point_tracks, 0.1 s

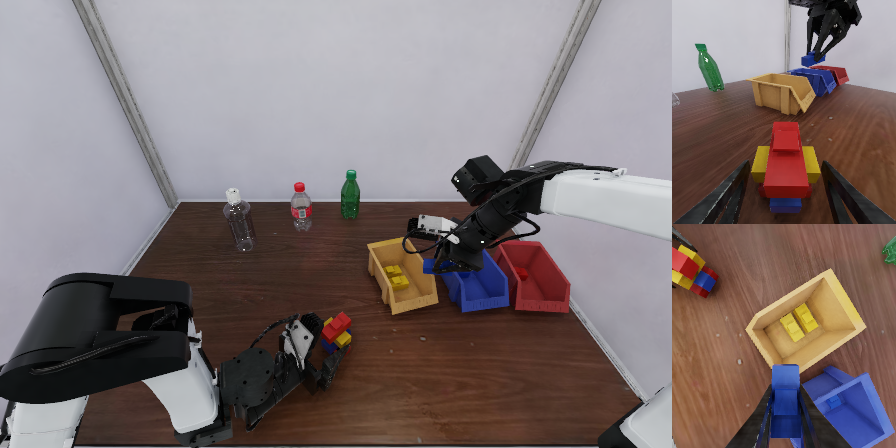R 214 85 589, -36 60 71, 28 -66 70, 25. L -9 222 553, 72 -33 62, 69 46 -56, 71. Camera 575, 0 -77 -63
0: (479.8, 231.0, 0.504)
1: (438.0, 273.0, 0.573)
2: (438.6, 256.5, 0.605)
10: (280.1, 377.3, 0.479)
11: (347.9, 353.4, 0.527)
12: (316.2, 321.7, 0.578)

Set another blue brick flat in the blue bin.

0: (493.1, 219.7, 0.522)
1: (453.4, 262.7, 0.589)
2: (451.1, 255.7, 0.604)
10: (281.4, 377.3, 0.482)
11: (348.9, 353.8, 0.530)
12: (317.1, 321.8, 0.581)
